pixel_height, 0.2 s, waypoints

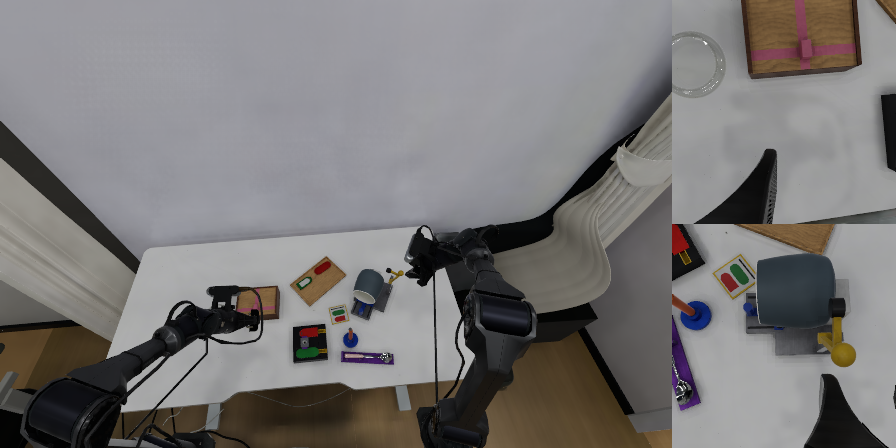R 206 809 459, -46 87 20, 40 0 92, 34. L -290 847 322, 9 93 36, 100 -9 0, 99. Camera 1058, -2 79 62, 100 2 0

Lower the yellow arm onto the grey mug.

R411269249500500500501 L211328222492491505501
